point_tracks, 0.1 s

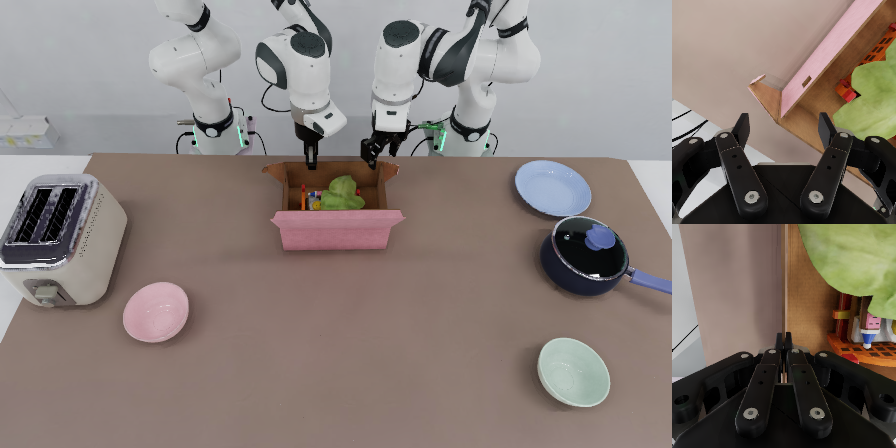R -63 -153 1103, -3 57 82, 2 82 -57, 4. L 118 -164 1080, -1 58 81, -77 51 -38, 70. Camera 900, 2 -58 -81
0: (310.7, 130.4, 1.004)
1: (311.8, 161.7, 1.109)
2: (311.7, 168.5, 1.096)
10: (387.5, 123.5, 0.983)
11: (369.1, 168.0, 1.064)
12: (394.9, 152.0, 1.097)

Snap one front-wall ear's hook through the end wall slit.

0: (310.8, 130.3, 1.004)
1: (311.8, 162.3, 1.108)
2: (311.8, 168.0, 1.097)
10: (386.8, 129.3, 0.996)
11: (368.5, 172.6, 1.077)
12: (394.3, 157.0, 1.110)
